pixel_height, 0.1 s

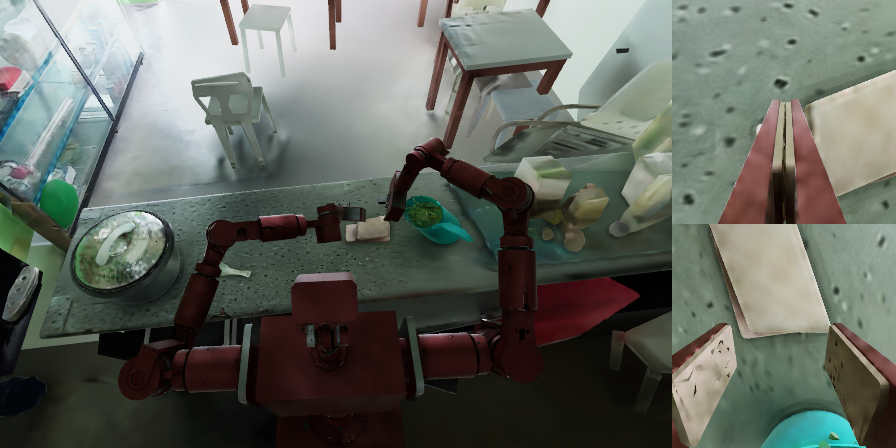R 156 1000 698, -16 98 9, 19 -6 98, 43. L 25 1046 715, 25 84 49, 97 -18 -18, 0. Camera 1124, -2 84 55, 100 2 0

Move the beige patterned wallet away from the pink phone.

R390217098494500482488 L349218067500501500500
